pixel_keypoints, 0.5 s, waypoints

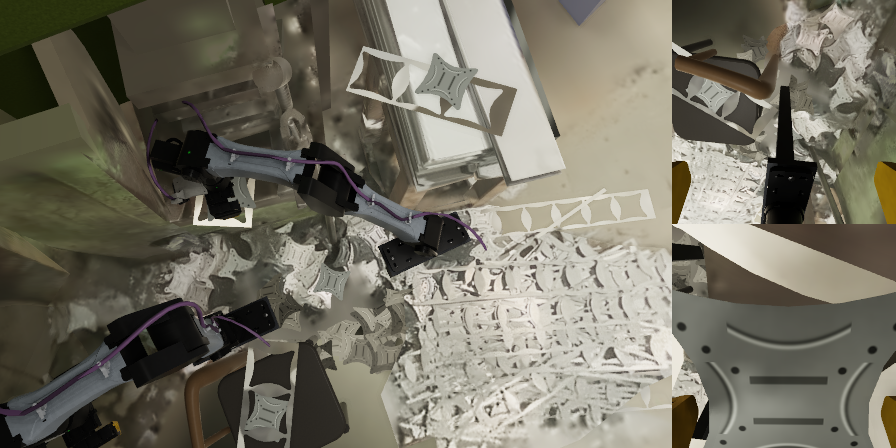R -260 -79 1034, -4 20 98, -29 -94 18, 92. L -448 336 837, 1 20 98, -52 -84 18, 93. Camera 1759, 0 -21 -98

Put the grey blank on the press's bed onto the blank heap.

R379428510396486509384417509 L226785500253723500278804500
